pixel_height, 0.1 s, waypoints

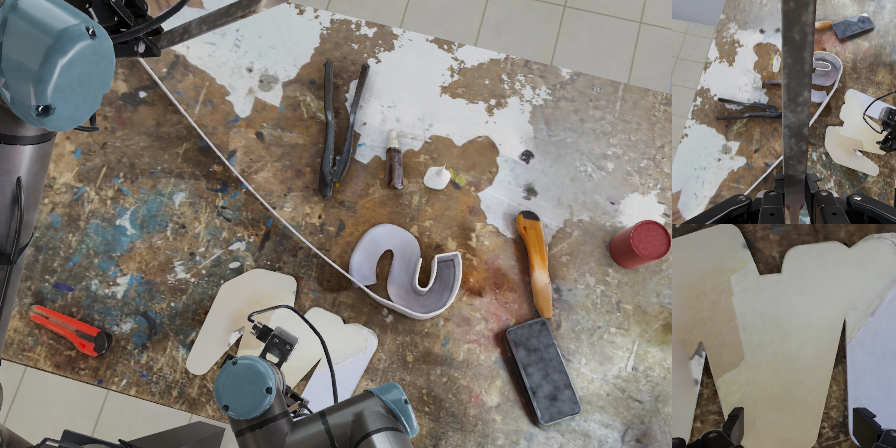R -114 1124 -8, 0 100 0, 86 0 -51, 87. L -199 614 349, 24 97 -2, -6 -1 -100, 20. Camera 1174, 0 97 23, 100 0 0

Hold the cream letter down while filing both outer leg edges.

R308420039500503500501 L148038560500500500481
